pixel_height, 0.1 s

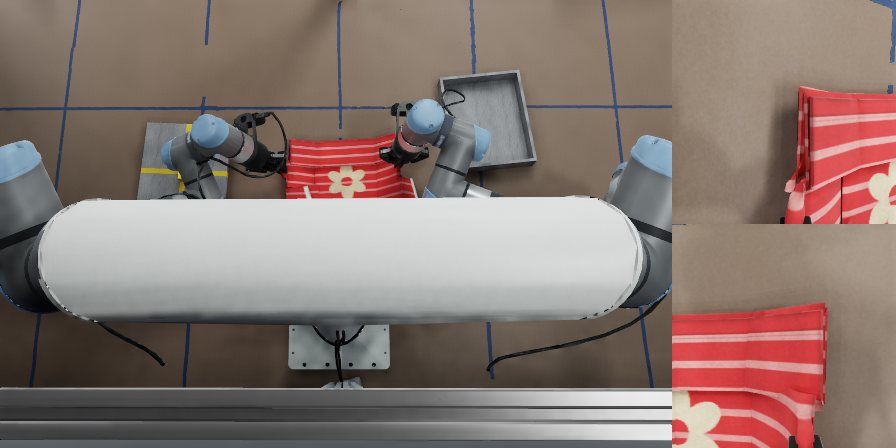R 153 1525 556, -10 100 -1, 99 10 3, 12. L -165 1549 546, 48 88 0, 88 -48 4, 12. Camera 1602, -1 97 24, 100 1 0

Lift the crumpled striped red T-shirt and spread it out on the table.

R393165062500500497488 L275169053500500498488
